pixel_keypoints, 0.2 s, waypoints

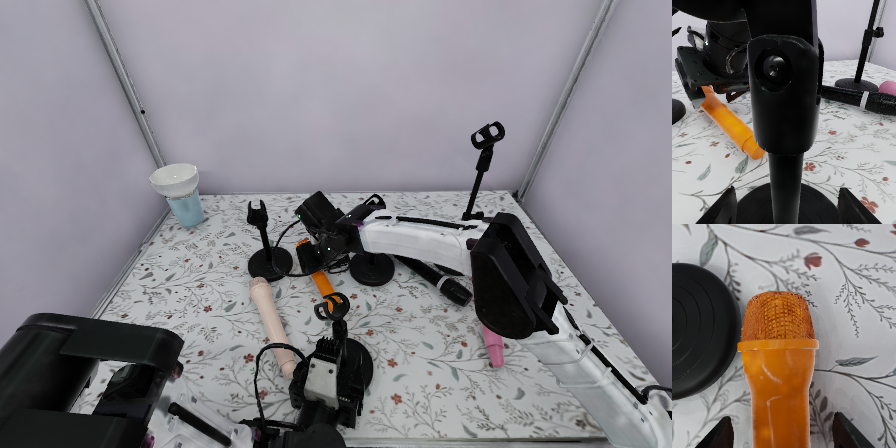R -50 93 734, -32 34 89, 90 -18 39, 61. L 6 223 512, 30 -54 78, 95 17 -25, 61. Camera 579, -1 -77 -64

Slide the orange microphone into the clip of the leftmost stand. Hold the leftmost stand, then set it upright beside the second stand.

R491537516463561515490550512 L480805524527706521485686518
